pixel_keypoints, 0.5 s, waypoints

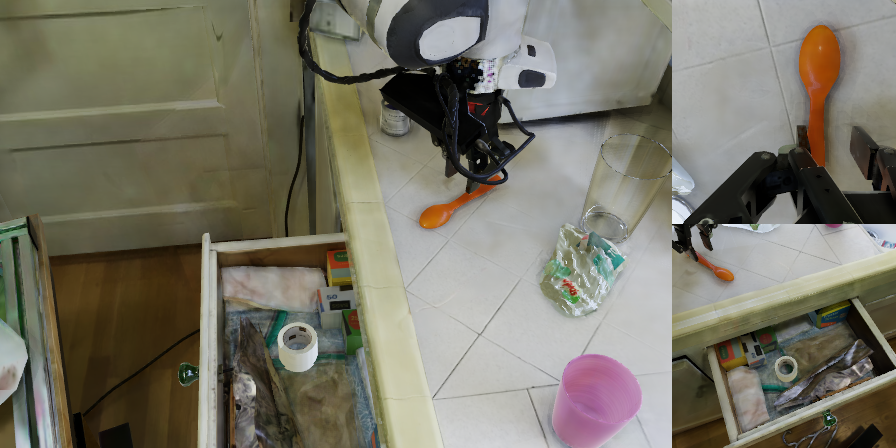R 174 -65 879, 5 67 74, -61 -57 55, 38. Camera 641, 0 -70 -72

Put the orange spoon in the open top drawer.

R634360528639475527609442525
